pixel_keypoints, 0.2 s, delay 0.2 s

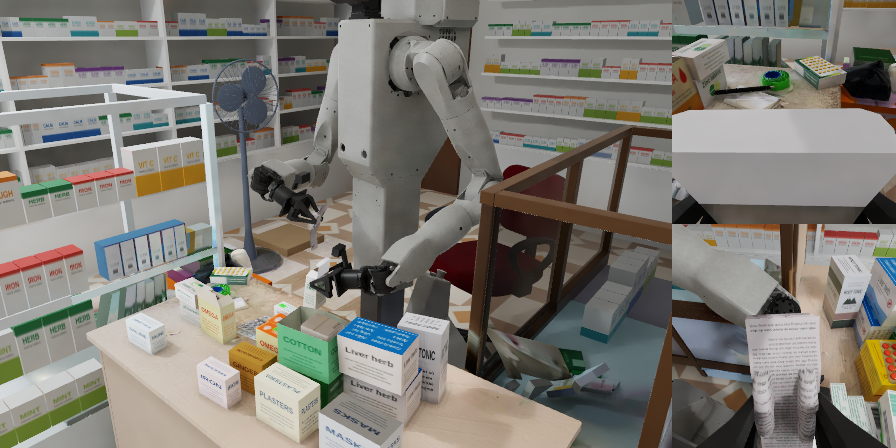R -57 -14 1487, 78 55 -29, -52 31 -80, 33. L -50 165 1538, -86 6 51, 47 -30 83, 69. Base. Head 0 66. Camera 813, 0 -94 -34

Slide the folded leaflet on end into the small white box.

R451465498487494495479501500 L519583500490575497477590502 B500500500 E500500
